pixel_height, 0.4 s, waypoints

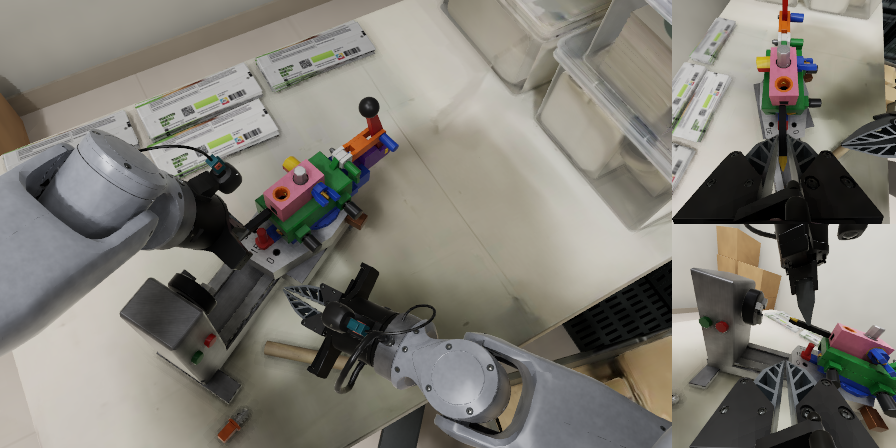R -57 682 253, -78 32 54, 47 -28 84, 1. L -125 653 324, 32 89 33, 70 1 -72, 10. Camera 809, 0 89 46, 100 0 0

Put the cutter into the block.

R291293126500500500501 L243230156500500500490
